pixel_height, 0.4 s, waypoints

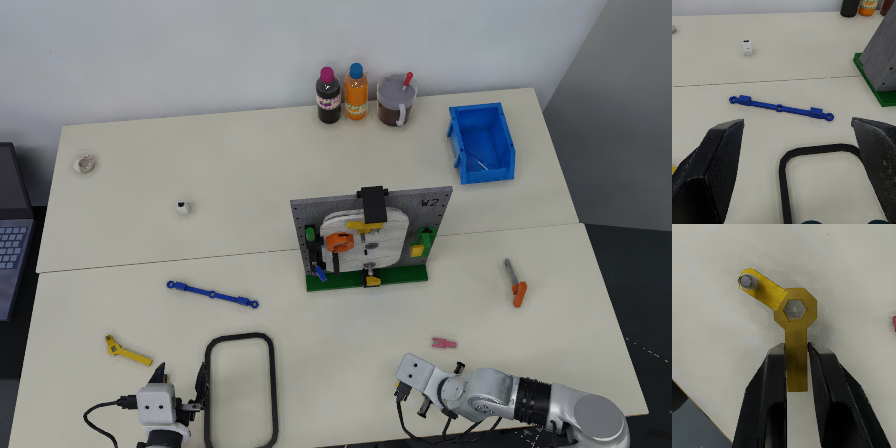R 144 974 144, -24 94 24, 48 -10 87, 12. L -269 837 150, 0 33 94, 100 -1 0, 61. Camera 1017, -2 90 44, 100 2 0

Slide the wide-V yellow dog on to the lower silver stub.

R411351056557496501488 L182369180500500500501
